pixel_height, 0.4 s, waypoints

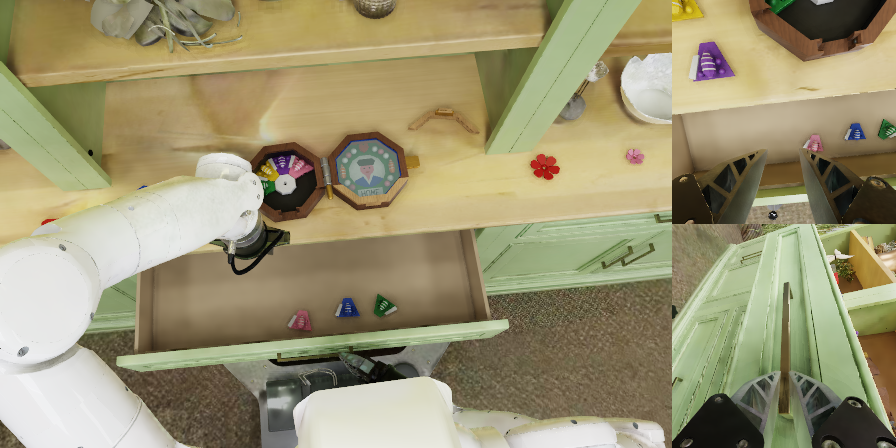R 22 1168 130, -81 19 55, -3 -96 29, 9. L -153 956 295, 0 100 5, 100 0 -3, 27. Camera 1233, 0 94 34, 100 0 0

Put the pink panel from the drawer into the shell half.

R346357067500499501491 L271275267497505500501
